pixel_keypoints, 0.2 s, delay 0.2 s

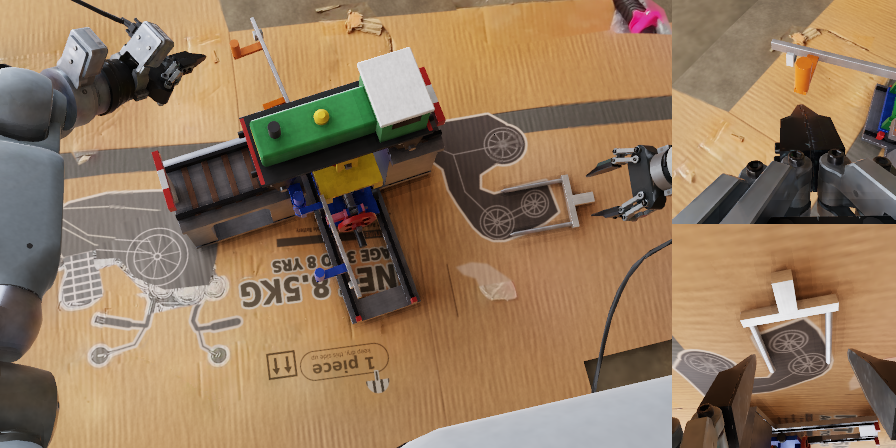R 392 -45 1186, -46 21 86, 7 98 -20, 61. L -191 -234 1104, 57 -36 74, 69 70 -19, 0. Camera 1206, 0 -27 -96

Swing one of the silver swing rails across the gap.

R834420500764412500774493501 L302281500371260500361246500
